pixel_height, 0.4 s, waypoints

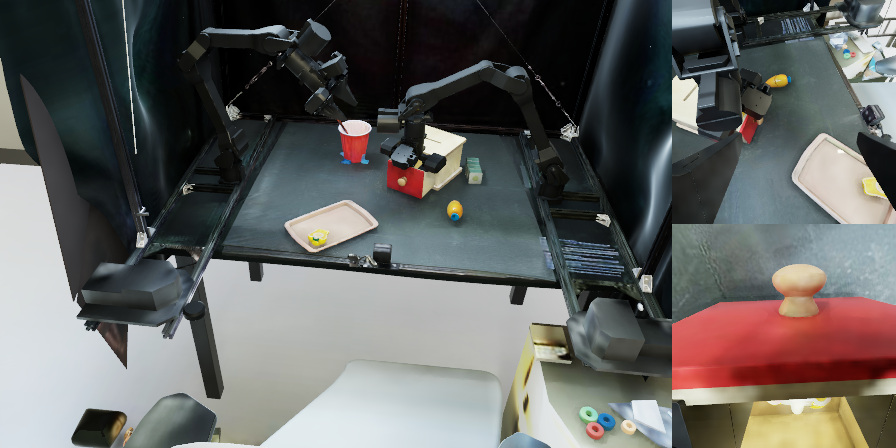R 221 827 1353, 3 99 9, -80 -3 60, 56. L 31 585 1270, 73 64 -22, -31 2 -95, 86. Camera 872, 0 60 80, 100 0 0

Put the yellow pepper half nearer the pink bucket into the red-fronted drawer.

R411175044500501501499 L348110287
